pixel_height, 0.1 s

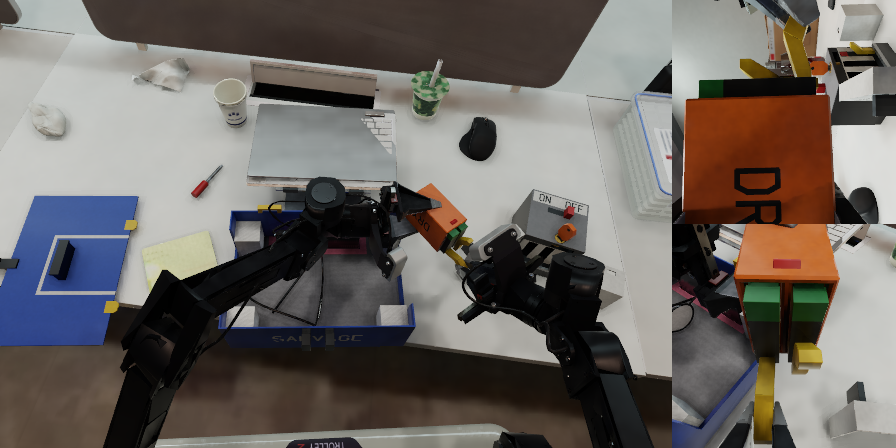R 236 661 298, -49 55 68, 82 1 58, 10. L 181 642 384, 100 0 9, 0 100 -1, 68. Camera 850, 3 87 49, 100 -4 0

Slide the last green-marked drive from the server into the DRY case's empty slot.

R463266187500501500490 L429216209500501500459
